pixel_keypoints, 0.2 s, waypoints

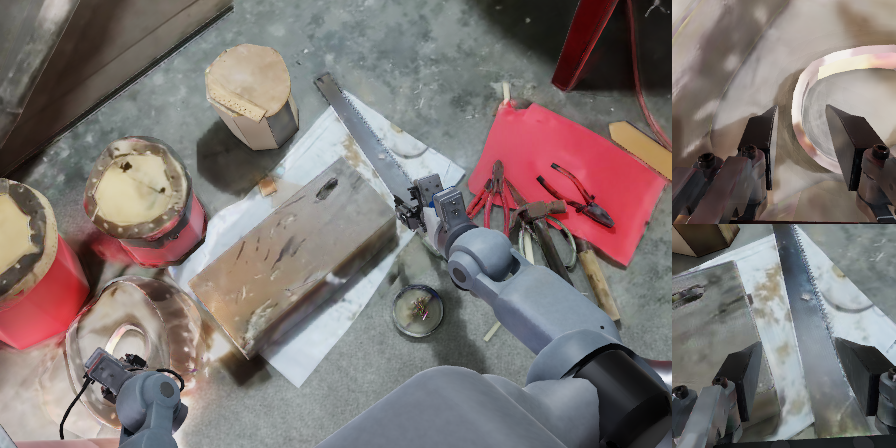R 137 -59 1386, -29 -38 88, 91 -38 14, 50. L -427 280 1404, -45 0 89, 55 -79 28, 31. Camera 1452, 0 -33 -95

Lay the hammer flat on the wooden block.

R611495499567475501606452502 L288731475286694477266732476
